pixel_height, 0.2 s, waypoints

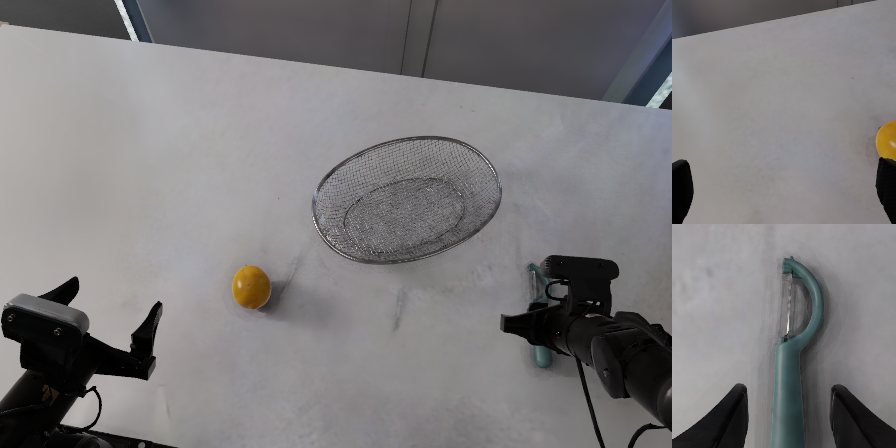R 297 673 242, 6 87 49, 100 -3 -8, 44. L -269 577 227, 17 39 90, 95 16 -25, 100. Camera 732, 0 86 50, 100 0 0

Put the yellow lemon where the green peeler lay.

R545307125504492500513
